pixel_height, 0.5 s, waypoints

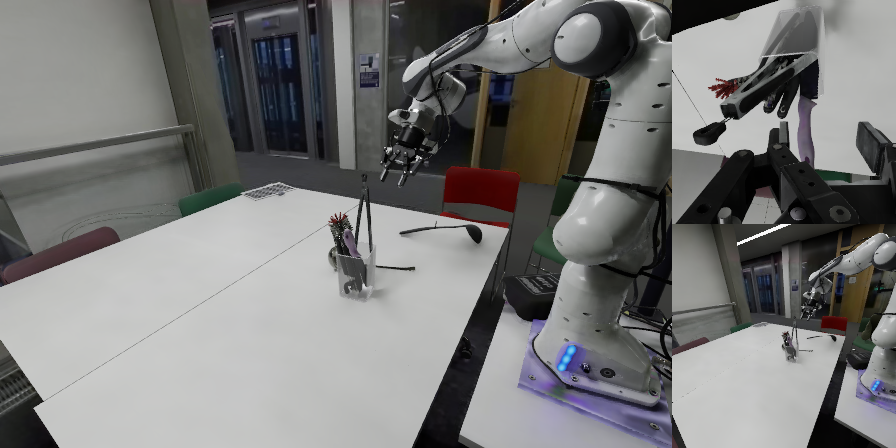R 157 300 964, -45 83 -33, 77 17 -61, 55. Camera 657, -2 41 91, 100 5 0

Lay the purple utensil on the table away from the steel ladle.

R363213304501485493499
